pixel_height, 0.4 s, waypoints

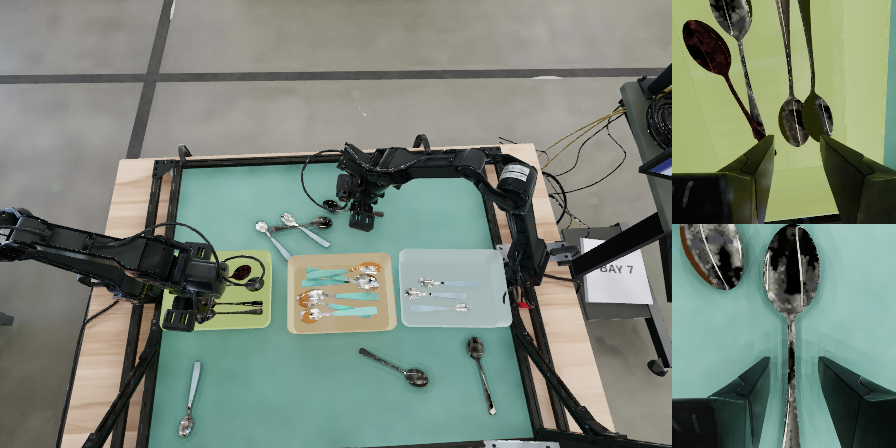R 50 963 467, -31 95 3, 14 1 99, 31. L -314 883 208, 1 100 -2, -10 -2 -100, 30. Camera 988, 0 92 40, 100 0 0

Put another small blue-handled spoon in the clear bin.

R355208015500501500469 L193335105477584516501
